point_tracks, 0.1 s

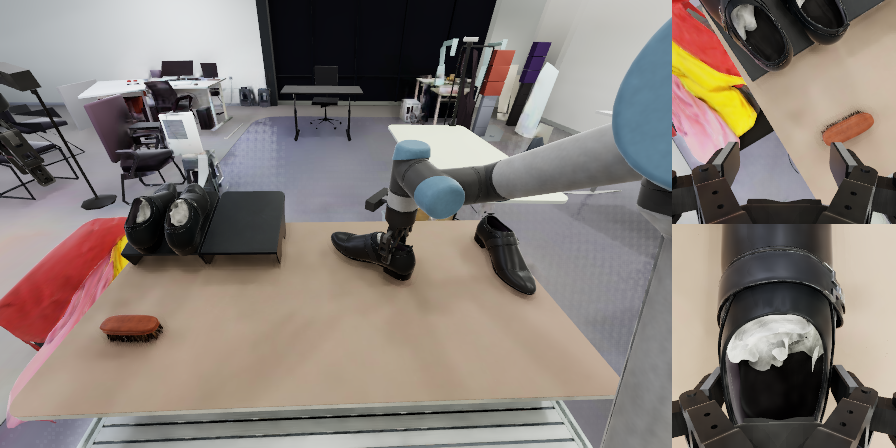R 160 77 738, -1 81 58, 63 -45 63, 75. L -548 -94 485, 0 72 70, 87 35 -35, 66. Camera 573, 1 -81 -59
0: (400.4, 215.8, 0.668)
1: (384.9, 261.0, 0.708)
2: (402.1, 243.3, 0.768)
10: (-28.3, 104.5, 0.401)
11: (46.0, 179.3, 0.470)
12: (23.4, 166.1, 0.500)

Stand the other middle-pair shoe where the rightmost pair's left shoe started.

0: (411.2, 202.2, 0.650)
1: (399.9, 246.1, 0.701)
2: (406.9, 235.1, 0.739)
10: (-28.4, 104.4, 0.401)
11: (46.0, 179.2, 0.470)
12: (23.4, 166.0, 0.500)
